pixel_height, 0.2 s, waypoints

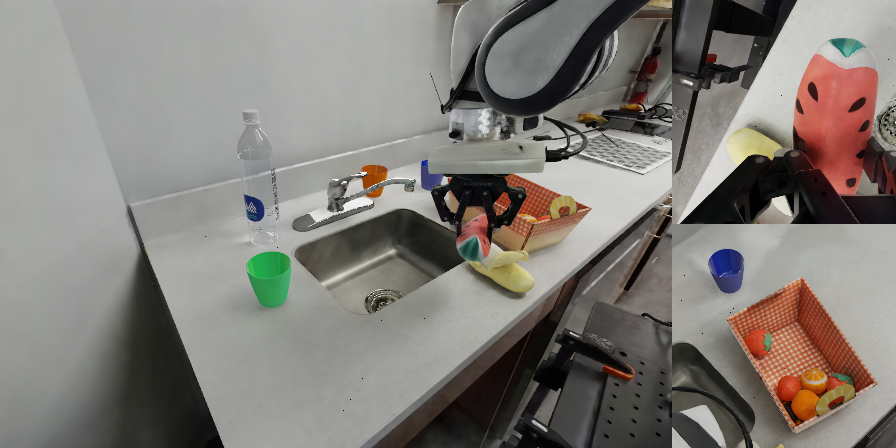R 233 304 467, 12 99 -9, -91 15 39, 42. Camera 431, 0 51 86, 100 0 0

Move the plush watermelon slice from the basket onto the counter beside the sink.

R466274072503501504460
